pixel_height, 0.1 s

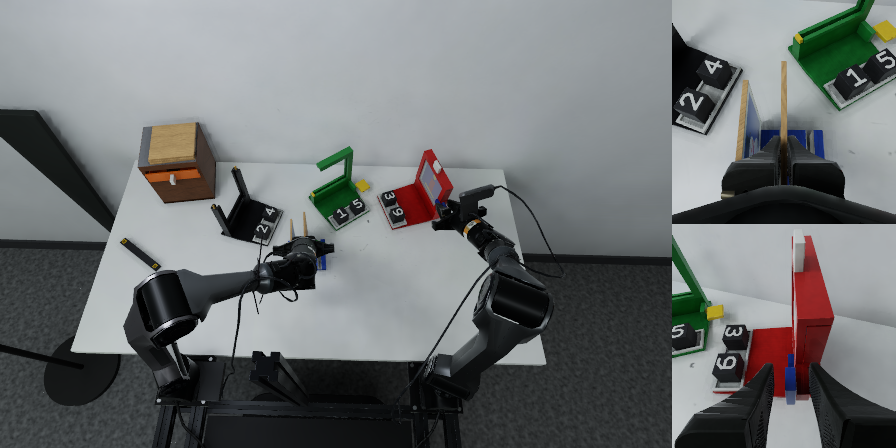R 301 872 521, -27 52 81, 95 1 32, 28. L -69 877 415, -3 76 65, 100 -1 6, 5. Camera 1001, 1 88 47, 100 -1 0

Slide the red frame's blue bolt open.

R445206127500500500472 L304243120499501501495
